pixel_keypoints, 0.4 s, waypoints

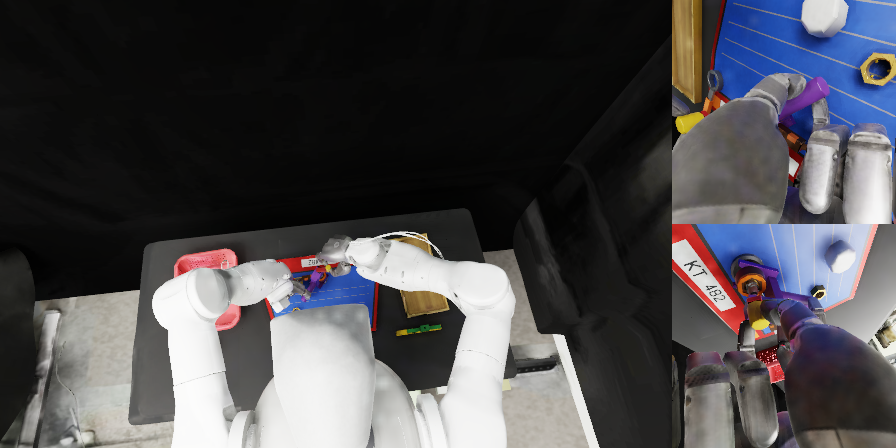R -22 138 1226, -14 49 86, 59 74 -33, 15, tips -46 -83 193, -43 -106 194, -26 -77 96, -8 -80 90, 10 -87 79. L -97 234 1256, 61 63 48, -60 -3 80, 15, tips -44 84 190, -44 108 192, -25 79 99, -6 81 93, 14 87 83. Camera 1295, -1 -43 -90

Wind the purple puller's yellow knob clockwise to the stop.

R498544498491566496494573500t500500500 L445576500468608496472608505t500499500i500500500
